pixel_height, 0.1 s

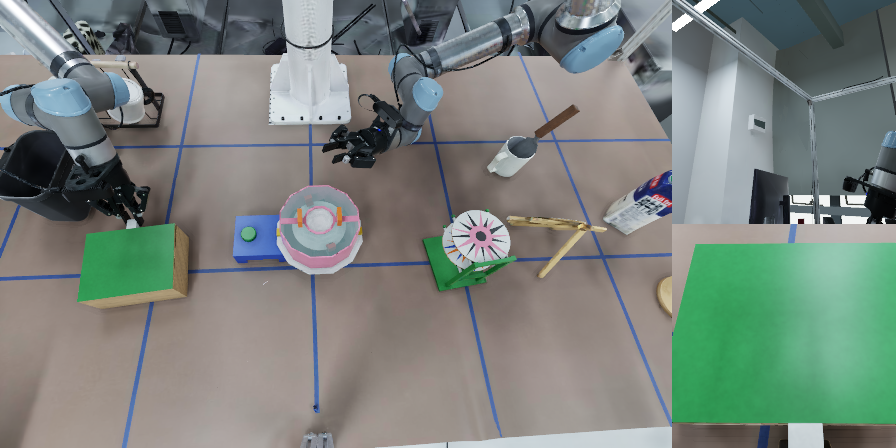R -462 738 336, 6 92 -40, -99 0 -16, 23. L 18 623 468, -74 -37 -57, -60 -2 80, 36. Camera 823, 4 91 42, 100 -4 0

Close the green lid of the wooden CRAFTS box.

R134221084498500500477 L332153199500500500501
